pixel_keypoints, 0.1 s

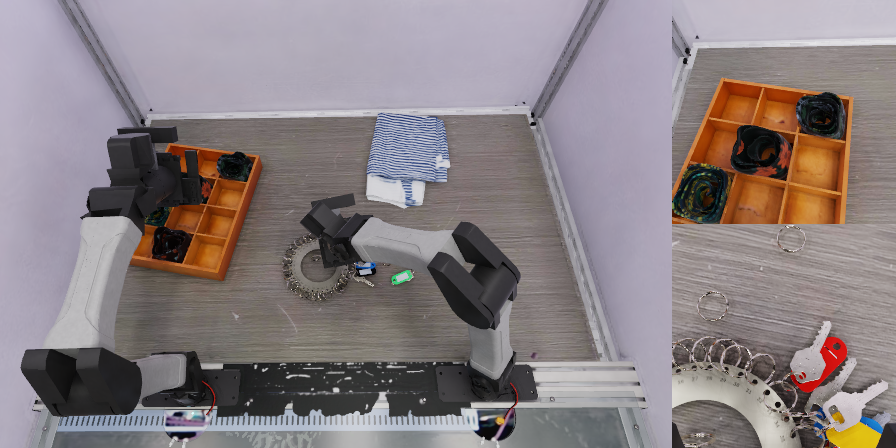R 13 83 1016, -7 0 100, 98 -20 7, 40. L -317 -65 874, 0 -33 94, 100 -2 0, 74. Camera 946, -3 -49 -87

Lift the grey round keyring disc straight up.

R512559509496556508518549508 L323478500
